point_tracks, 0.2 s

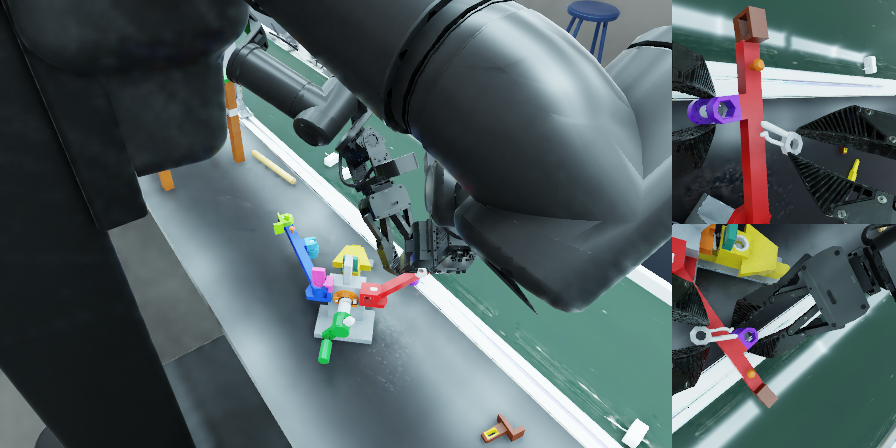R 142 74 816, -1 32 95, 100 2 1, 19. L 141 93 913, 37 93 0, -87 35 -36, 25. Camera 717, 0 -75 -66
0: (436.9, 249.3, 0.702)
1: (410.2, 268.6, 0.815)
2: (433.7, 269.2, 0.816)
10: (388.0, 214.0, 0.913)
11: (402.5, 278.9, 0.905)
12: (422.2, 269.5, 0.921)

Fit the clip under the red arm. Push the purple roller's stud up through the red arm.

0: (436.9, 249.5, 0.702)
1: (415.8, 268.8, 0.815)
2: (427.9, 269.1, 0.816)
10: (388.3, 211.6, 0.910)
11: (408.4, 274.1, 0.906)
12: (417.2, 270.0, 0.913)
